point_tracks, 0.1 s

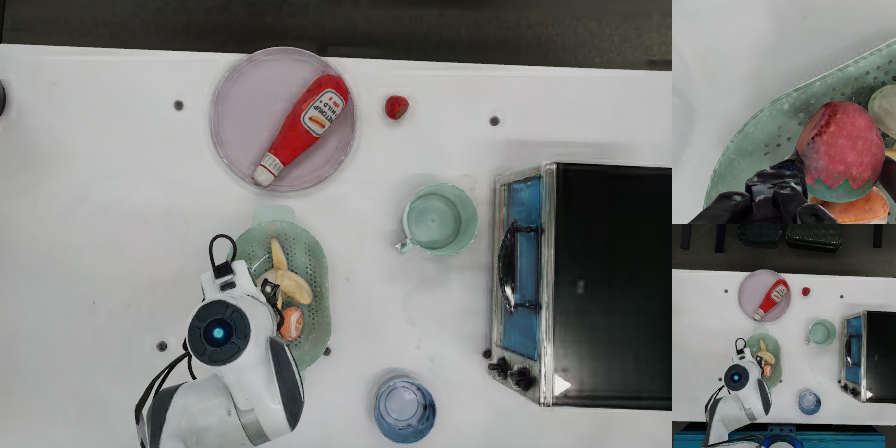R -126 169 985, -1 11 99, 39 -91 11, 46. Camera 1058, 3 -4 -100
0: (254.7, 325.0, 0.866)
1: (256.1, 338.3, 0.982)
2: (271.4, 302.9, 0.989)

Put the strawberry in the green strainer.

0: (254.6, 324.0, 0.874)
1: (260.7, 326.5, 0.992)
2: (266.7, 312.5, 0.994)
